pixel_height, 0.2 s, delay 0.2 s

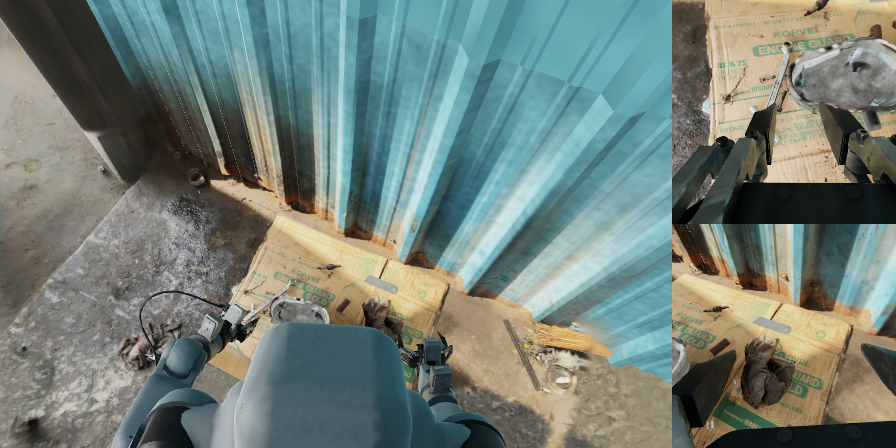R 238 1226 312, -4 57 82, 100 0 5, 101. L -224 1314 381, 39 73 56, 84 -3 -54, 36. Camera 1479, 1 89 46, 100 -1 0

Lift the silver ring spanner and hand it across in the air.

L250305097483531505492
